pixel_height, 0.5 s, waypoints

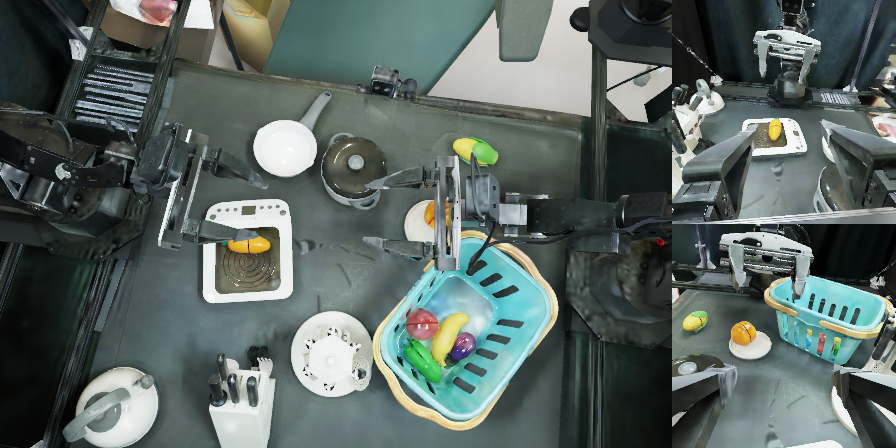R -112 565 163, 93 33 -16, -14 -8 -99, 64. L 45 578 159, -100 4 5, 4 -9 99, 64. Camera 787, -1 97 24, 100 1 0

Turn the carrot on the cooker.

R236225162497509567500 L372214209
